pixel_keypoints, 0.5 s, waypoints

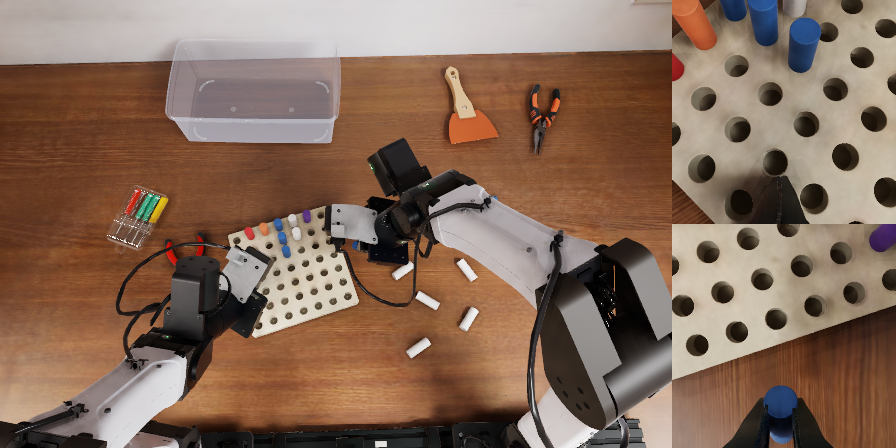R 46 36 774, -39 30 87, 1 -94 33, 12. L -136 104 780, 33 -23 91, 86 48 -19, 0. Camera 794, 1 -37 -93

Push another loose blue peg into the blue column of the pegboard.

R528562506469557475474541470 L381641506424604507415596507
